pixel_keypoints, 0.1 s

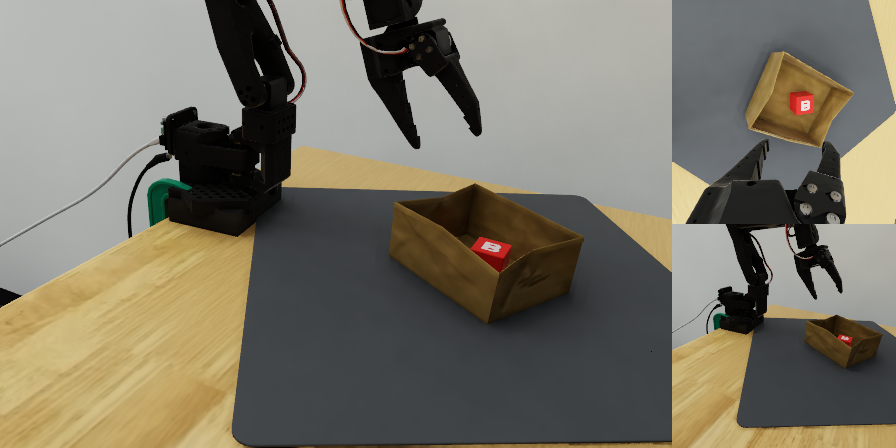R 81 -78 497, 24 93 28, 83 -5 -55, 46. Camera 263, 6 -90 -43

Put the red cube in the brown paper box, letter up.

R556136501545360508631339492
